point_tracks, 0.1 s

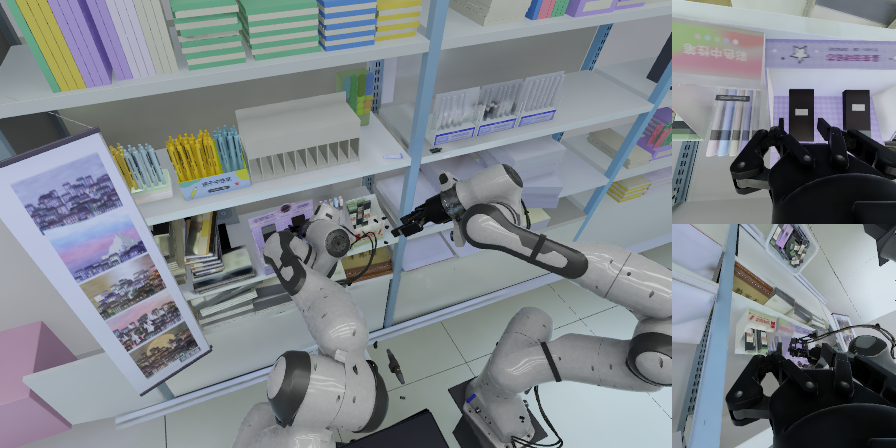R 181 9 1160, -68 36 64, -46 47 -75, 71. L -115 4 1305, -35 -13 93, -90 30 -30, 64. Camera 1011, 0 -71 -70
0: (434.2, 211.4, 1.083)
1: (404.5, 219.9, 1.194)
2: (393.5, 235.0, 1.125)
10: (311.4, 230.6, 1.193)
11: (288.2, 229.3, 1.292)
12: (312.4, 221.4, 1.317)

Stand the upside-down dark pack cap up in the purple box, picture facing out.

0: (434.2, 211.4, 1.082)
1: (404.7, 219.9, 1.194)
2: (393.6, 235.1, 1.125)
10: (311.4, 230.6, 1.193)
11: (294.1, 227.4, 1.298)
12: (306.7, 223.3, 1.311)
